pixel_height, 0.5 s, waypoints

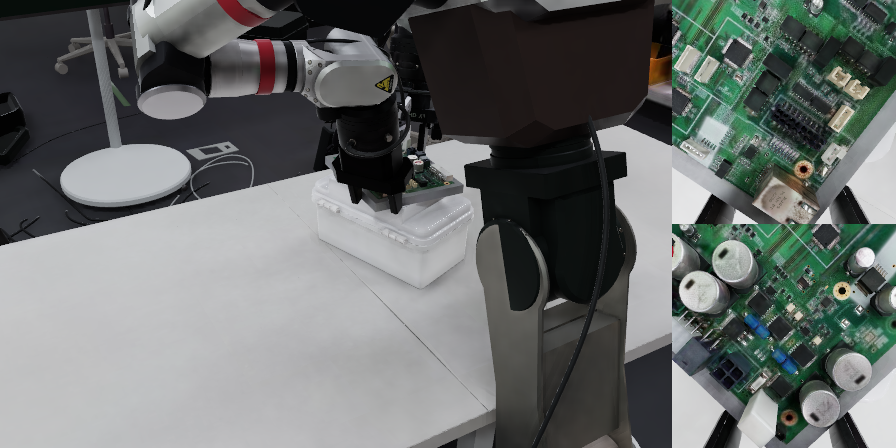R 122 542 1179, -10 96 -27, -94 0 35, 55. L 62 540 968, 12 97 21, 88 -1 -47, 56. Camera 691, 0 52 86, 100 0 0

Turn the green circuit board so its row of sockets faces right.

R405130172499500500516 L373192177501500500515
